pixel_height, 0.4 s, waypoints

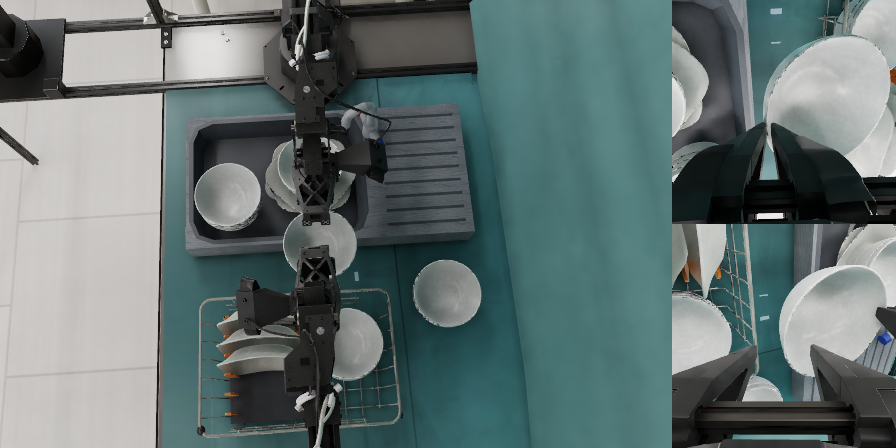R -28 1048 208, -2 91 41, -7 -41 91, 42. L -35 1072 347, 2 94 -33, 5 -33 -94, 2. Camera 1275, 0 96 29, 100 0 0

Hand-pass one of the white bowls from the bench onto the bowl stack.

R322279199499501507501 L316209203500500500498
